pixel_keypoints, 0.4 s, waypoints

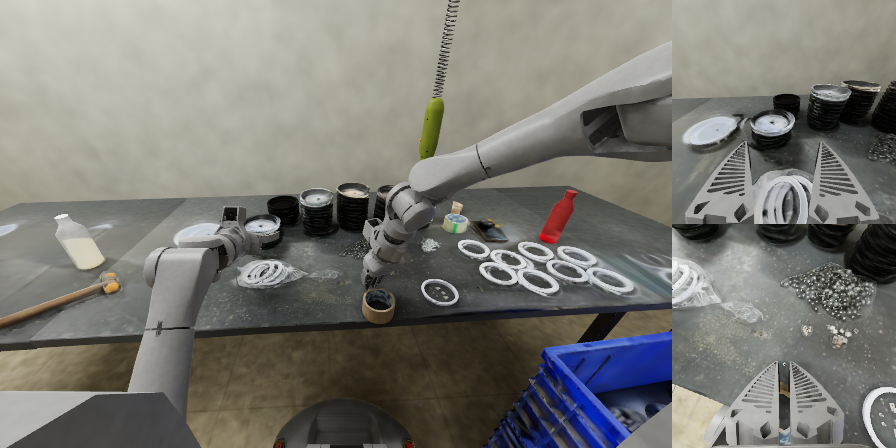R 104 183 747, -13 66 74, 92 -20 34, 17. L -252 34 790, 0 -9 100, 100 0 0, 118. Base. Camera 567, -1 -87 -50

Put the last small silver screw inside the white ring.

R542563523526597518538590522 L408524500445516500400516500 B500500500
